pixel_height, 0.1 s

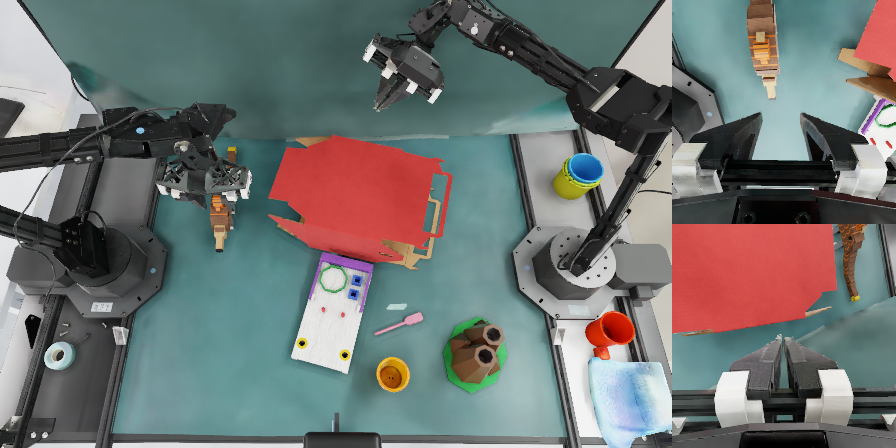R 80 674 567, -48 84 -26, -86 -39 34, 0. L -229 733 383, -1 100 -1, 100 1 -6, 39. Camera 906, -1 91 42, 100 1 0

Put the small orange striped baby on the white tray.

R381102232500500500500 L208189174501494498499
